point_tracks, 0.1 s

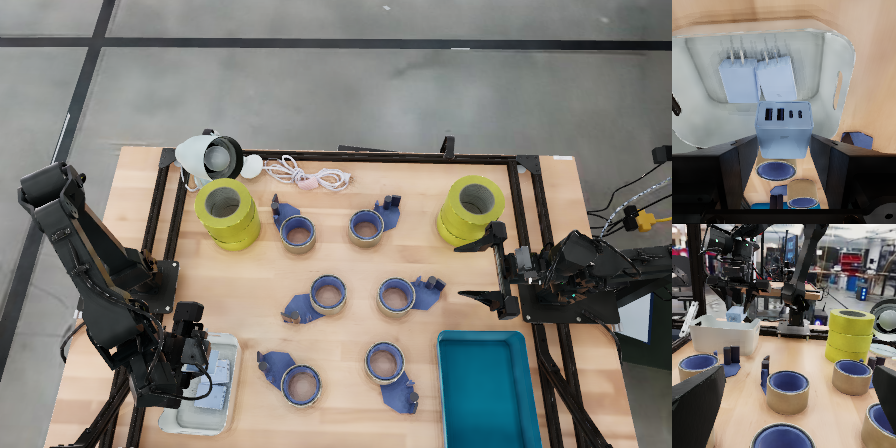R 243 89 871, -100 2 -1, -2 -93 36, 80. L -262 264 882, 35 43 83, 12 -90 41, 44. Camera 1040, 0 -42 -91
0: (525.2, 269.1, 0.872)
1: (466.1, 296.4, 0.853)
2: (459.6, 245.9, 0.889)
10: (159.4, 347.5, 0.782)
11: (205.1, 343.2, 0.895)
12: (197.0, 377.3, 0.868)

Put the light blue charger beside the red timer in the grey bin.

0: (525.1, 269.1, 0.872)
1: (466.1, 296.4, 0.853)
2: (459.5, 245.9, 0.889)
10: (160.9, 357.9, 0.791)
11: (202.6, 363.2, 0.896)
12: (200.5, 373.8, 0.888)
